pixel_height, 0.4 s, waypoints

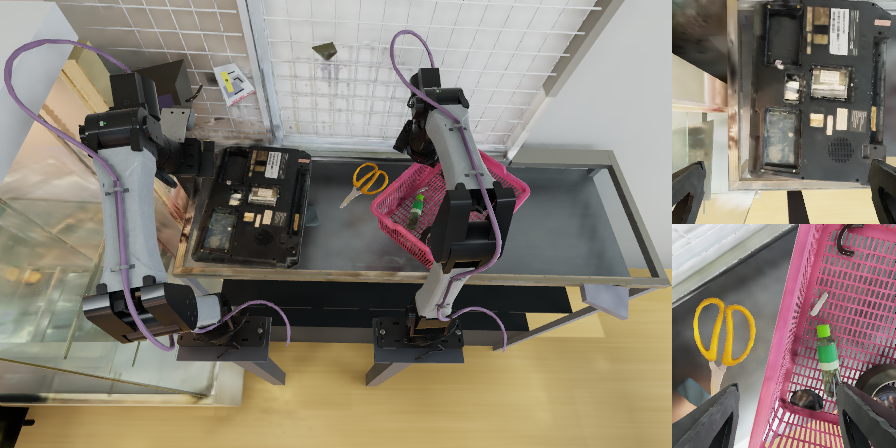R 208 695 559, 10 95 30, 87 6 -50, 52. L -286 595 449, 2 89 46, 100 -1 -2, 90. Camera 896, 2 88 47, 100 -2 0

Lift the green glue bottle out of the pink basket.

R428179158495492505501 L189164301
